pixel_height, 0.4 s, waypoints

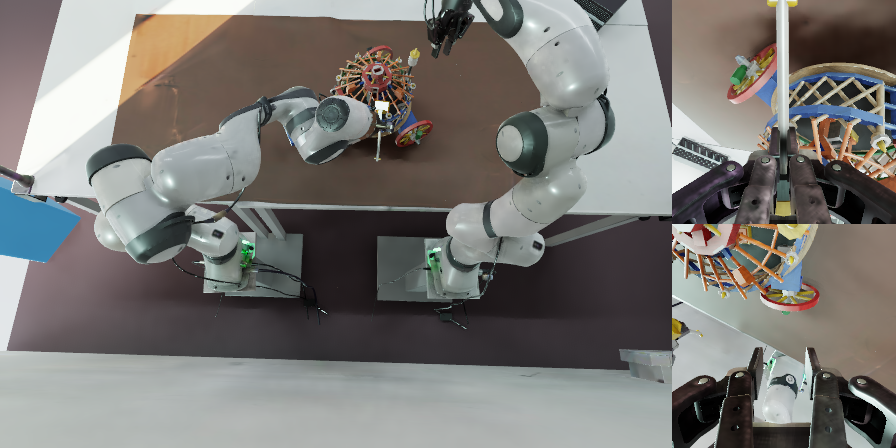R 288 792 694, -7 93 -35, 89 22 41, 36. L 129 905 532, 41 82 41, -90 29 32, 8. Camera 1142, 0 97 25, 100 0 0

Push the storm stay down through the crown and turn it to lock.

R413063340477467521502 L380126237499499500492
